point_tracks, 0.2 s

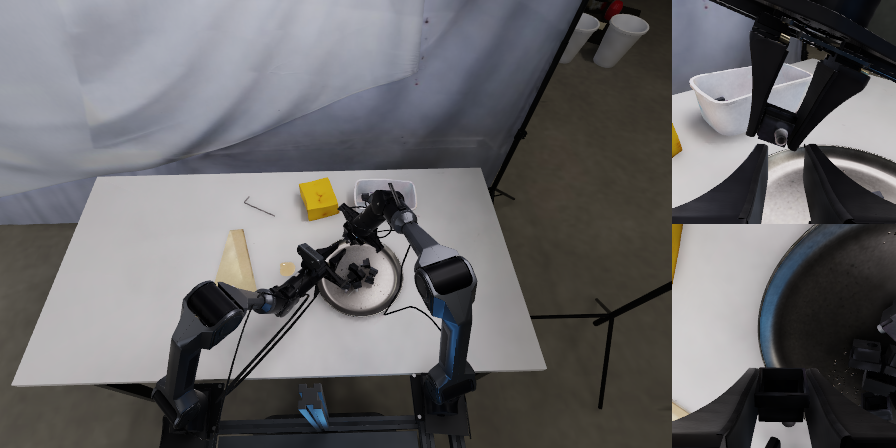R 42 38 1055, -37 40 84, 66 74 -7, 26. L 7 74 1024, 67 -54 50, 74 56 -37, 20. Camera 1026, 0 -53 -85
0: (369.1, 220.1, 0.954)
1: (345.4, 231.3, 1.056)
2: (356.0, 243.2, 1.053)
10: (308.0, 276.8, 0.964)
11: (343.7, 254.7, 1.017)
12: (333.1, 246.3, 1.032)

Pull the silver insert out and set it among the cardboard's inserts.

0: (369.0, 219.7, 0.953)
1: (348.3, 234.3, 1.054)
2: (352.9, 239.5, 1.053)
10: (307.8, 277.0, 0.966)
11: (343.4, 254.8, 1.019)
12: (332.7, 246.3, 1.034)
